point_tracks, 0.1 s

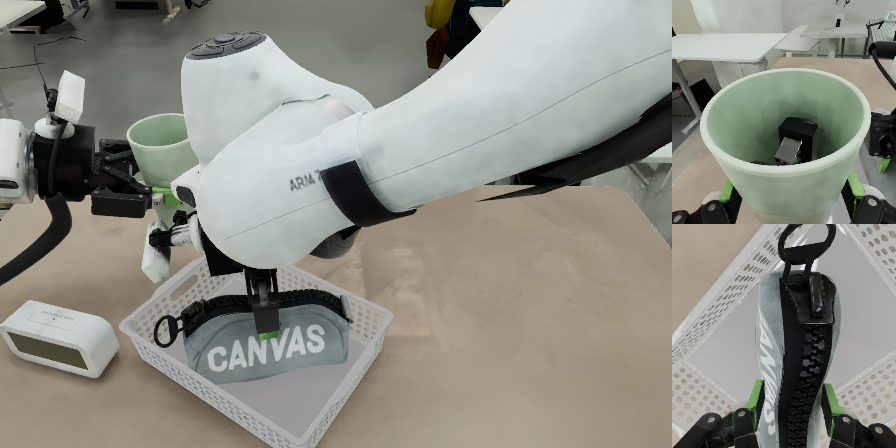R -89 116 620, -1 77 63, -21 -62 75, 52. L -208 -58 656, 92 5 40, 29 61 -74, 78. Camera 569, 2 -77 -63
0: (257.4, 244.3, 0.544)
1: (268.9, 337.5, 0.593)
2: (263.1, 294.2, 0.647)
10: (80.9, 172.5, 0.608)
11: (183.3, 201.5, 0.620)
12: (179.3, 162.0, 0.692)

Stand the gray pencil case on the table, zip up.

0: (253.0, 201.9, 0.506)
1: (263.8, 292.5, 0.570)
2: (261.2, 273.5, 0.594)
10: (80.9, 172.7, 0.608)
11: (182.4, 192.6, 0.635)
12: (180.1, 169.4, 0.677)
